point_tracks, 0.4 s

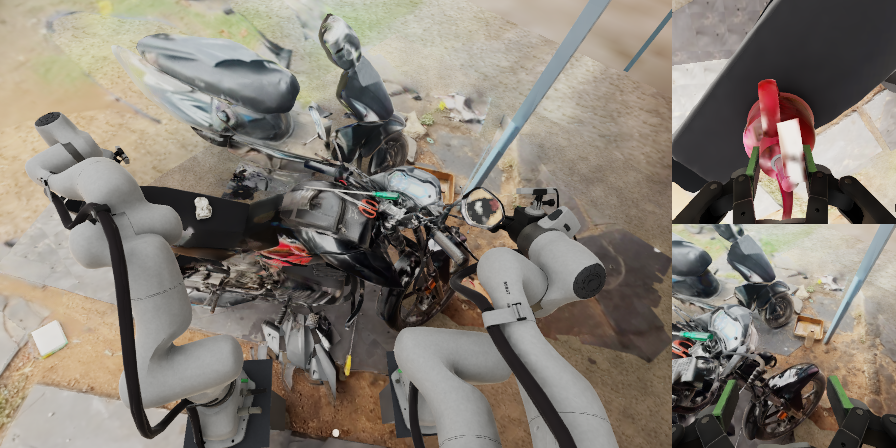R 441 -38 951, -6 -42 91, 100 -5 4, 91. L -787 -105 1252, 0 53 85, 69 61 -38, 46. Camera 1981, 0 -51 -86
0: (524.2, 229.3, 0.842)
1: (479.7, 211.0, 0.948)
2: (519.9, 208.8, 0.953)
10: (94.4, 172.1, 1.150)
11: (118.2, 199.8, 1.239)
12: (109.7, 188.9, 1.264)

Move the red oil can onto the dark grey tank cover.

10: (90.3, 153.6, 1.060)
11: (113.8, 180.9, 1.158)
12: (110.0, 176.2, 1.168)
